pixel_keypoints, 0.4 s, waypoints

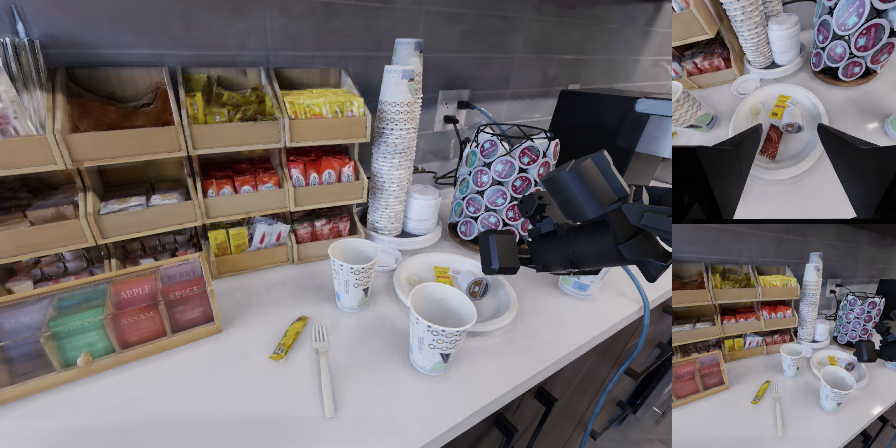R 277 60 535, -24 22 94, 97 4 24, 64. Camera 417, 2 -88 -47

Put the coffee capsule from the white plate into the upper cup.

R703591615627595593669595591
